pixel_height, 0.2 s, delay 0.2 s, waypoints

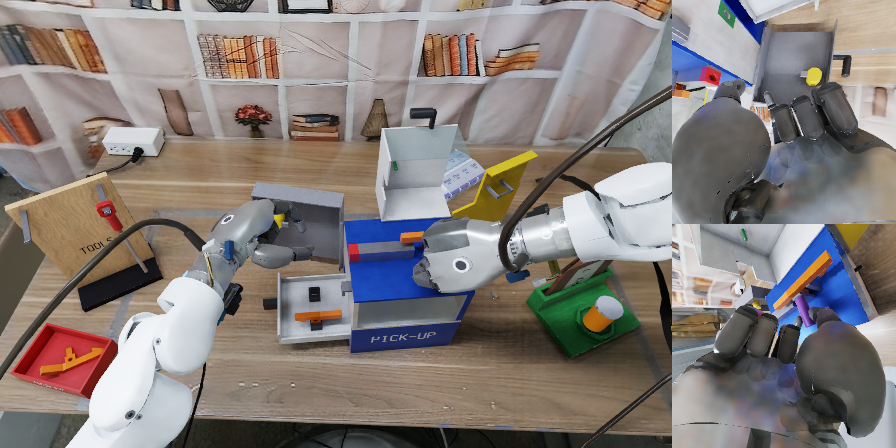R 155 547 366, -8 71 70, 100 1 10, 13, tips -50 -146 234, -49 -168 234, -21 -135 138, -1 -137 134, 13 -143 127. L -52 558 415, 60 76 25, -37 -2 93, 32, tips -65 145 218, -64 186 218, -33 154 123, -15 157 118, 1 164 112. Camera 789, 0 78 63, 100 0 0

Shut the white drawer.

R437261241501501500487t500500500i500500500 L272264160500494499502t500500500i500499500
